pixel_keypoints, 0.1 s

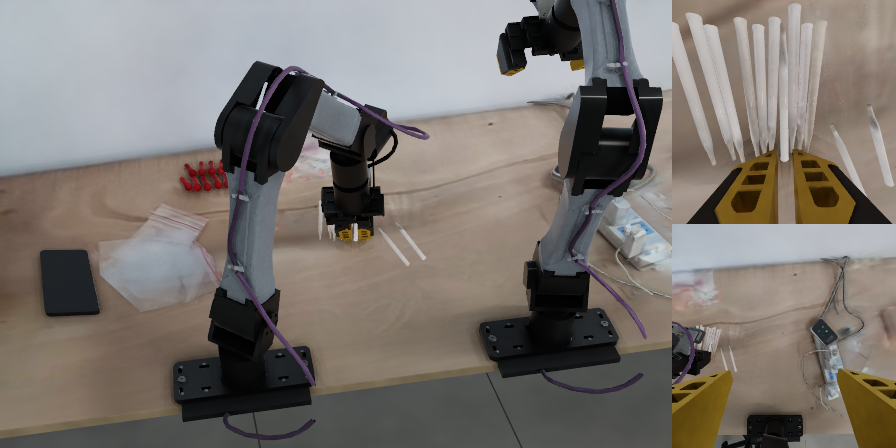R 315 -242 1295, -8 36 93, 99 -10 12, 93. L 33 17 1444, 8 66 75, 100 -4 -7, 9. Camera 972, 0 -76 -65

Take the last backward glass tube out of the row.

R731195500 L514443500525515500513517500
